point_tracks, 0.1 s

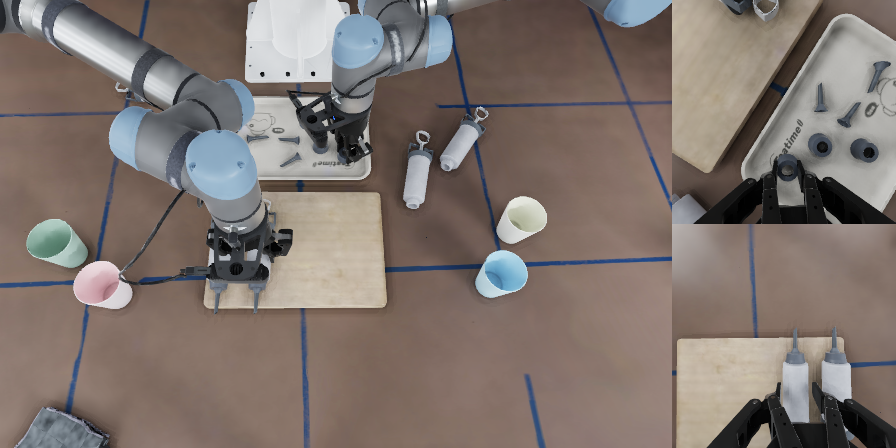R -144 59 784, -3 42 90, -100 -1 -3, 52. L 22 -153 934, -3 41 91, -54 -77 33, 32. Camera 809, 4 -41 -91
0: (246.9, 229.3, 0.676)
1: (276.9, 256.7, 0.785)
2: (237.1, 256.5, 0.783)
10: (349.5, 117.9, 0.825)
11: (339.5, 144.5, 0.943)
12: (352.8, 161.9, 0.926)

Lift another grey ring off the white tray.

0: (240.2, 207.8, 0.626)
1: (272.6, 239.3, 0.736)
2: (230.2, 240.8, 0.732)
10: (353.7, 96.7, 0.765)
11: (346.7, 133.6, 0.878)
12: (352.4, 140.5, 0.871)
